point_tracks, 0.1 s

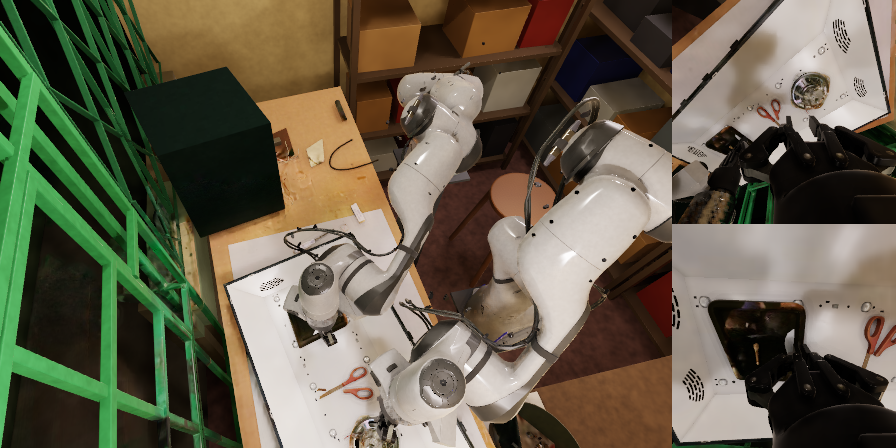R -35 297 1098, 1 55 84, 43 75 -50, 11. L 100 407 873, -17 51 84, -22 82 -54, 38. Camera 1147, 0 -55 -84
0: (321.8, 316.6, 0.997)
1: (321.1, 326.9, 1.105)
2: (325.9, 337.0, 1.090)
10: (398.0, 402.5, 0.772)
11: (379.6, 424.1, 0.857)
12: (383.7, 395.8, 0.889)

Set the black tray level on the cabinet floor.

0: (319.2, 316.2, 0.993)
1: (319.1, 328.5, 1.099)
2: (322.1, 335.1, 1.089)
10: (397.9, 402.6, 0.772)
11: (379.6, 424.2, 0.857)
12: (383.6, 396.0, 0.888)
